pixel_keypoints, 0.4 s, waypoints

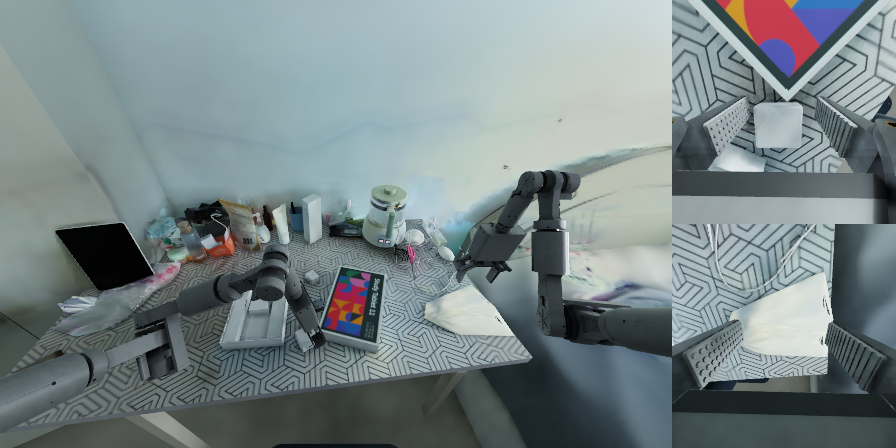R 410 168 682, -1 79 61, 100 1 0, 81. L -61 302 638, 16 75 64, 50 50 -71, 68. Base. Camera 650, 0 -81 -58

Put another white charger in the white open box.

R653541500 L468633514483679527474651498 B500500500
